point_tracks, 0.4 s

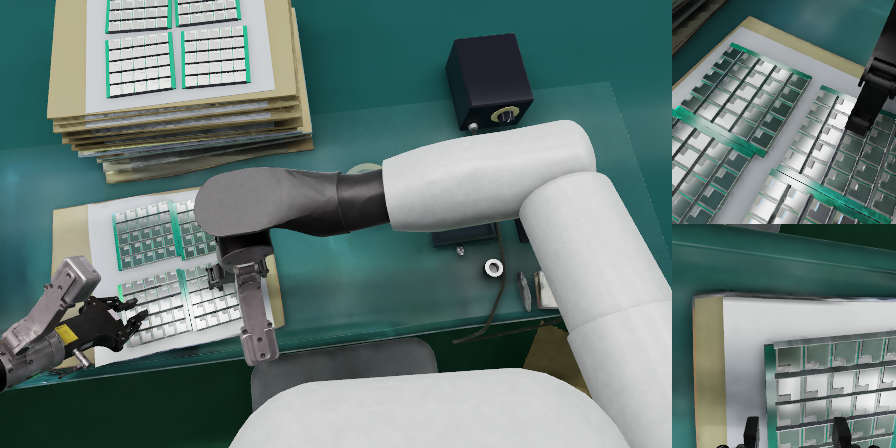R -156 89 790, -19 36 91, -94 19 -27, 47. L -311 134 766, 43 -17 89, 72 66 -22, 19. Camera 815, 0 -31 -95
0: (238.4, 257.4, 0.680)
1: (258.4, 275.2, 0.799)
2: (215.9, 284.8, 0.781)
10: (61.9, 340.9, 0.660)
11: (141.5, 320.0, 0.762)
12: (125.5, 302.2, 0.770)

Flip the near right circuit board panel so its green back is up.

0: (237.5, 260.5, 0.686)
1: (259.0, 277.5, 0.805)
2: (217.9, 287.1, 0.789)
10: (63.0, 342.2, 0.664)
11: (141.8, 321.0, 0.766)
12: (126.1, 303.5, 0.775)
